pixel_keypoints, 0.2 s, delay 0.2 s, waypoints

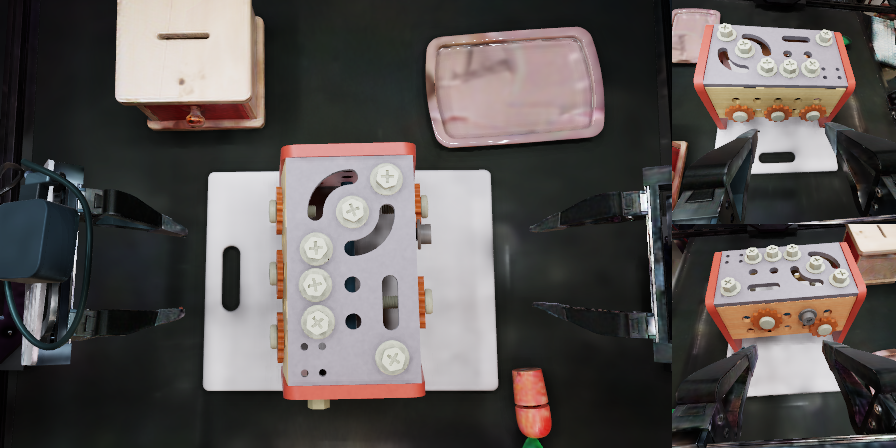R 182 38 484, -85 6 53, 0 -99 12, 60. L -141 40 478, 82 11 56, 2 97 -23, 61. Camera 698, -1 -12 -99

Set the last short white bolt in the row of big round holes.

R865561499710638499706492500 L176556534330638528335495515
